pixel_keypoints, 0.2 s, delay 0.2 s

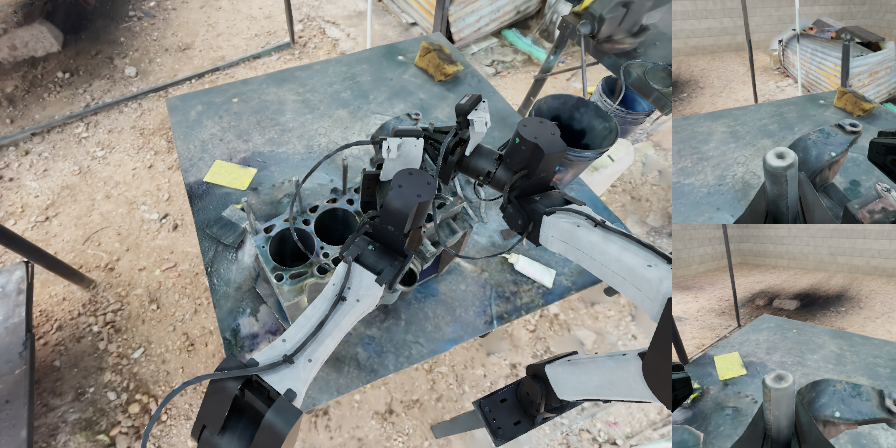R 151 -157 662, -77 -50 38, 63 -66 41, 8. L 89 -129 644, -3 -81 58, 100 -2 2, 9. Camera 773, 0 -54 -84

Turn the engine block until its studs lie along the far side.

R665412456598363456604354450 L571474451571385450559386452
